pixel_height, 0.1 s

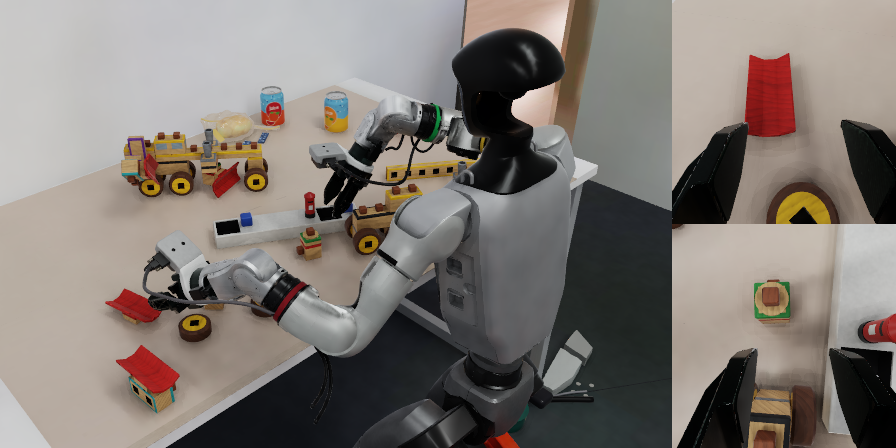R -12 665 1102, -50 85 -19, -33 2 94, 46. L -275 687 875, -71 51 49, 56 -1 83, 58. Camera 754, 0 54 84, 100 1 0

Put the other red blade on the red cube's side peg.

R326216080503497497501 L156305051500496501501
